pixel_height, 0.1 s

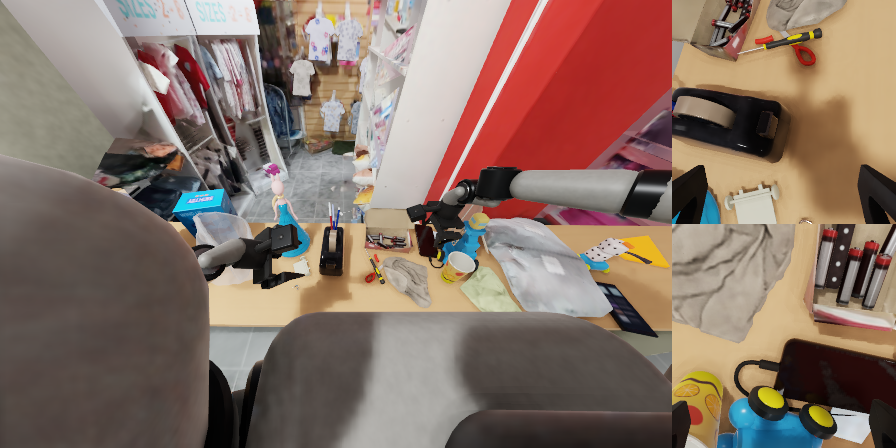R 304 446 395, -7 100 3, -9 -4 99, 87. L -87 371 248, 69 64 33, 17 30 -94, 75. Base. Camera 592, 0 72 70, 100 0 0

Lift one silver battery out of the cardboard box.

R423229148500503502502 L301258222506500486501 B500500500
